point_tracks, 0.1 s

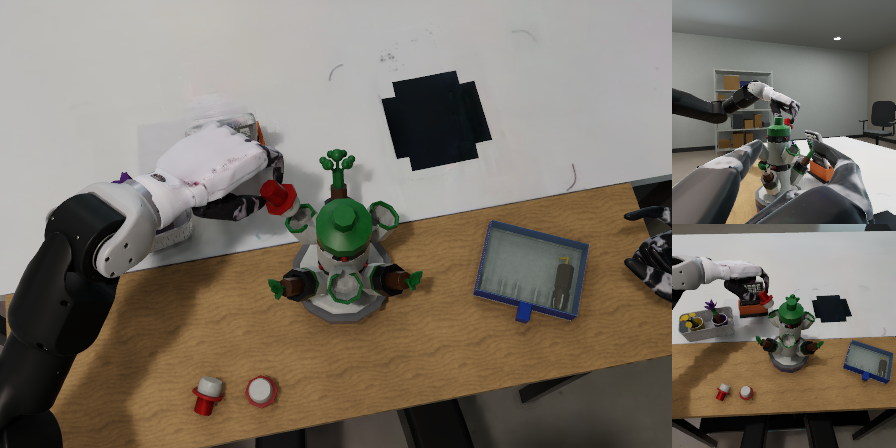R 315 20 798, -94 -23 -23, 14 -93 35, 45, tips 1 89 169, 0 150 180, -12 94 122, -29 102 125, -46 105 121. L -74 -37 842, 40 32 86, 60 -80 2, 20, tips -2 108 157, -3 155 161, 11 110 106, 31 106 108, 49 108 108. Camera 1005, 0 -35 -94
0: (726.3, 267.4, 0.826)
1: (633.0, 271.2, 0.787)
2: (633.3, 214.4, 0.809)
3: (0.001, 0.089, 0.169)
4: (0.000, 0.150, 0.180)
5: (-0.012, 0.094, 0.122)
6: (-0.029, 0.102, 0.125)
7: (-0.046, 0.105, 0.121)
10: (212.0, 146.7, 0.739)
11: (281.0, 176.4, 0.842)
12: (259.4, 205.3, 0.841)
13: (-0.002, 0.108, 0.157)
14: (-0.003, 0.155, 0.161)
15: (0.011, 0.110, 0.106)
16: (0.031, 0.106, 0.108)
17: (0.049, 0.108, 0.108)

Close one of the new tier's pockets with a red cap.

0: (726.4, 267.4, 0.826)
1: (633.1, 273.1, 0.786)
2: (633.5, 212.5, 0.810)
3: (0.001, 0.090, 0.169)
10: (217.1, 149.1, 0.747)
11: (278.1, 187.5, 0.850)
12: (267.4, 201.5, 0.850)
